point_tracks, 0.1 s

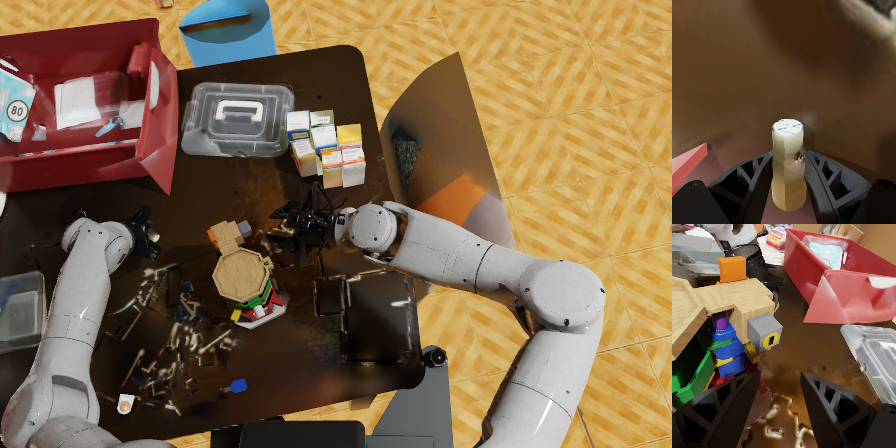R -119 7 1084, -80 -4 60, 18 -97 19, 33. L -447 19 1268, 1 -8 100, -51 86 8, 28. Camera 1194, -1 -38 -92
0: (323.8, 229.9, 1.013)
1: (274.0, 240.2, 1.079)
2: (279.4, 214.4, 1.089)
10: (125.5, 237.7, 1.149)
11: (141.0, 241.0, 1.270)
12: (150.8, 223.5, 1.266)

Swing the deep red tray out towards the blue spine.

0: (323.9, 230.0, 1.013)
1: (274.0, 240.2, 1.079)
2: (279.4, 214.6, 1.089)
10: (124.4, 237.3, 1.145)
11: (142.7, 235.5, 1.265)
12: (146.8, 228.2, 1.263)
